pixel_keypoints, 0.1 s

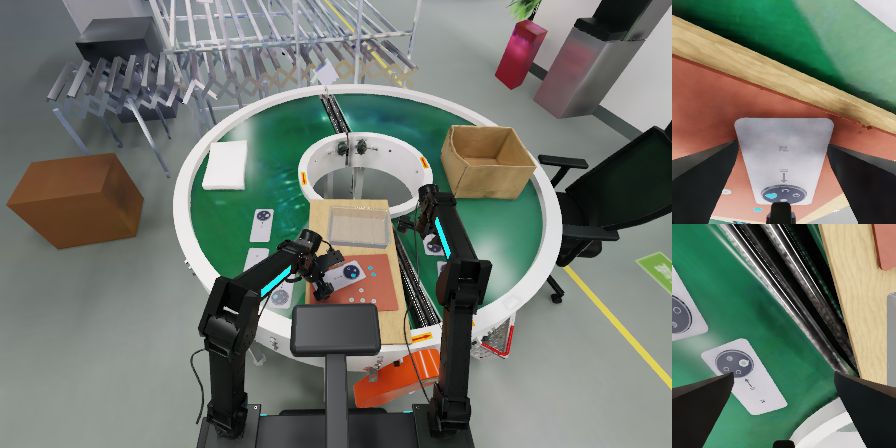R 280 48 1032, 3 42 91, -92 -34 19, 83. L -40 185 956, 34 47 82, -45 -68 58, 73. Camera 922, 2 -64 -76

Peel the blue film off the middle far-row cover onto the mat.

R584499480593534477560512485 L473567502483570498494600508
